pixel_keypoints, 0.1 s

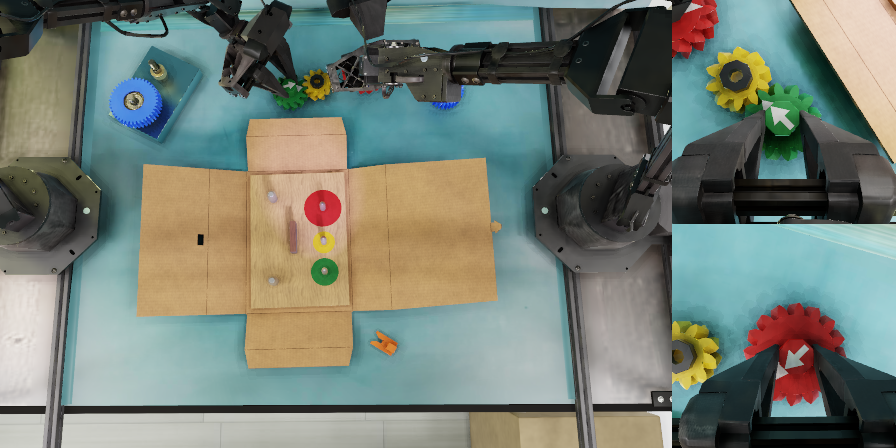R 52 -278 844, -13 -30 94, 95 -30 3, 24. L -88 -244 835, 56 43 71, -48 86 -15, 24. Camera 823, 0 -18 -98

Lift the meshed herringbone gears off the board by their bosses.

R543264499523266499534262499 L402219500447299502453285498
